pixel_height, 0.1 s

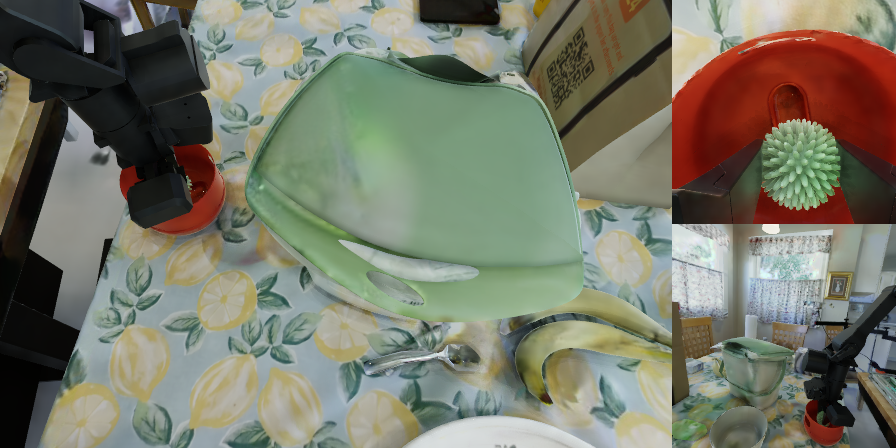R -205 479 305, 12 99 4, 35 0 -94, 34. Camera 532, 1 89 45, 100 -1 0

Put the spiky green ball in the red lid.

R177182049500501500518
